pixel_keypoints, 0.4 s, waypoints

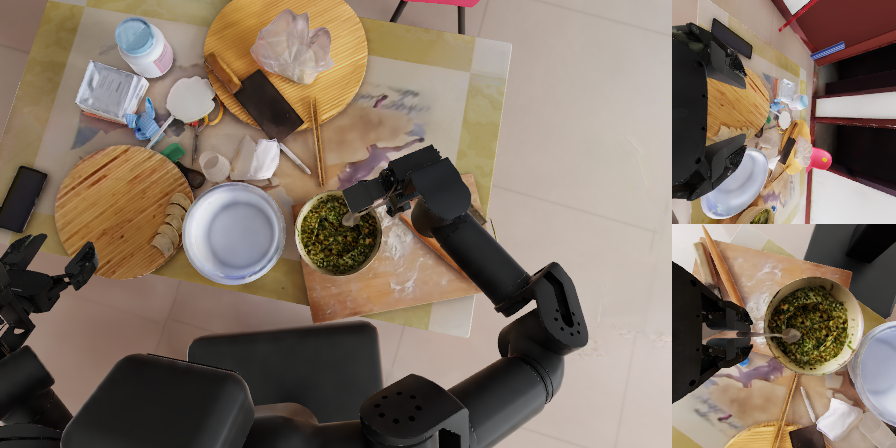R 119 -52 1048, -8 20 98, -41 -90 15, 11. L -522 22 887, 13 -70 70, 99 17 -1, 82. Camera 1152, 0 -17 -99

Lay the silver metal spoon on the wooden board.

R564440472555469476551458474
